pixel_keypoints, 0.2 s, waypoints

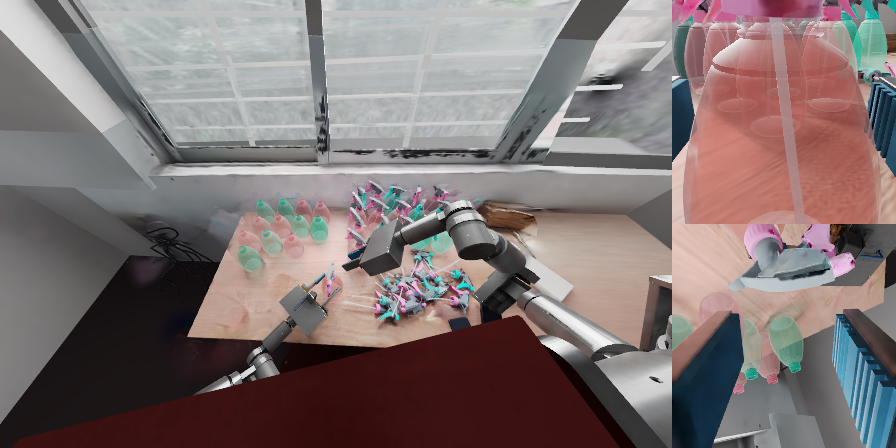R 42 108 546, -66 43 62, -39 51 -77, 37. L -23 213 675, 69 -57 44, 72 54 -43, 67. Base. Head -11 51. Camera 754, 0 -62 -78

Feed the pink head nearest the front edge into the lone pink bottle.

R548533502514545490514566513 L468627500501599503486579497 E501500
